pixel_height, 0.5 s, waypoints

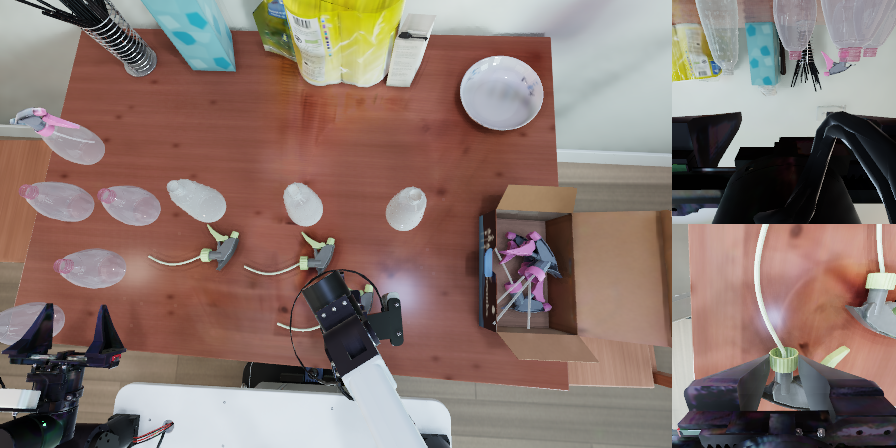R -24 657 -56, -8 100 5, -9 -6 99, 28. L -458 530 -40, 3 3 100, -100 -3 3, 88. Camera 713, -6 98 19, 100 6 0

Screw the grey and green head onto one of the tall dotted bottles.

R324328050500502500472
